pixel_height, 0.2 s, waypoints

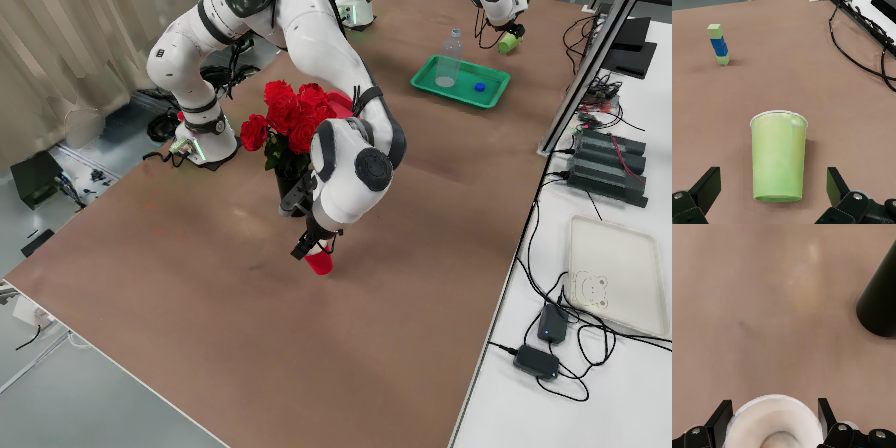R -92 726 492, -41 89 21, 49 2 87, 72. L 698 767 1556, 52 66 53, 71 0 -70, 88. Camera 856, -2 80 60, 100 2 0

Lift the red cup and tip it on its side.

R340243146495469480499 L508033088500500500499
